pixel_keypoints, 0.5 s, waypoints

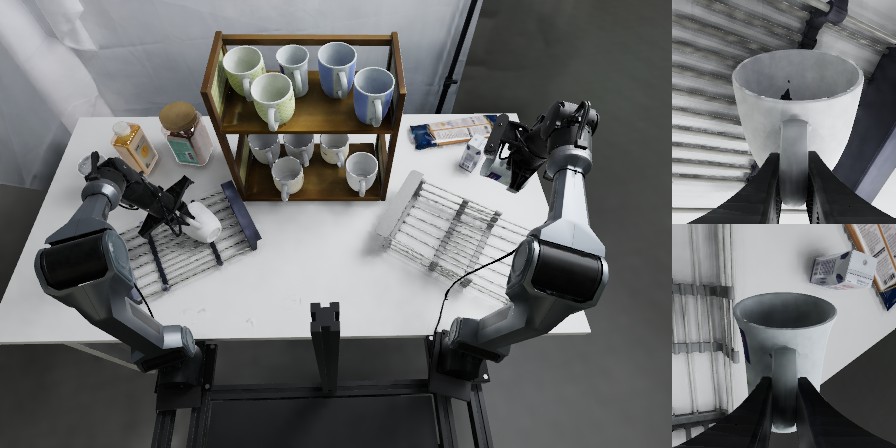R 381 -129 821, 7 13 99, 43 -90 8, 13. L -359 -14 921, 30 34 89, 60 -80 10, 12. Camera 900, 0 -49 -87

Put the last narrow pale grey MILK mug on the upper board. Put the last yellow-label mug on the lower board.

R702382500675416501679404500 L281419280326419320321432327
